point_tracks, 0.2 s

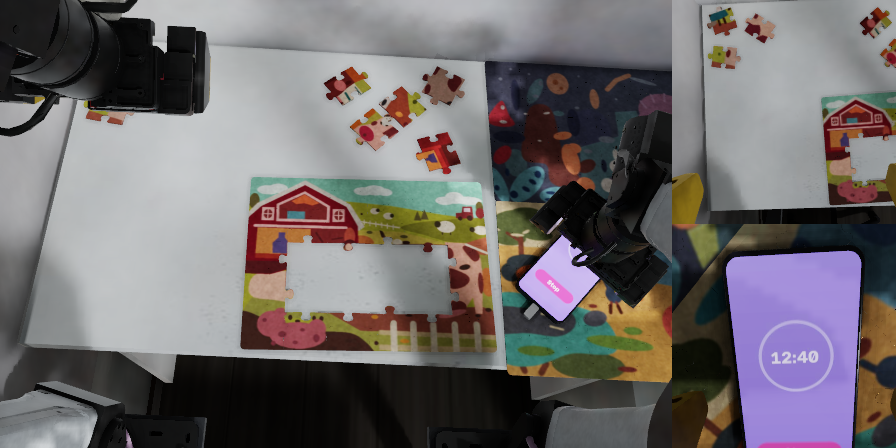R 309 36 750, 12 24 96, 70 66 -25, 94. L -174 -119 494, -3 -7 100, 100 4 3, 94. Camera 730, 5 -38 -92
0: (617.6, 230.7, 0.634)
1: (549.1, 222.3, 0.764)
2: (623.8, 284.8, 0.735)
10: (60.0, 45.0, 0.375)
11: (192.9, 81.3, 0.496)
12: (51.4, 74.6, 0.493)

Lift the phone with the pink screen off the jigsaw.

0: (617.0, 231.2, 0.646)
1: (550.2, 221.3, 0.776)
2: (623.9, 282.3, 0.748)
